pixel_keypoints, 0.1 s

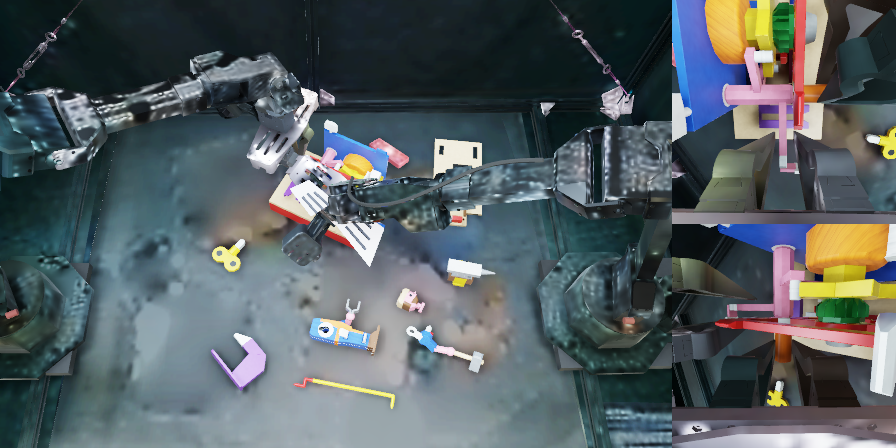R -41 -54 984, -43 -9 90, 70 60 40, 15. L -69 -106 1007, 8 47 88, -46 80 -39, 15. Camera 961, 1 -45 -89

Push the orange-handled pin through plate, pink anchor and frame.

R507448504472438507480450501 L448339500455416501463396499
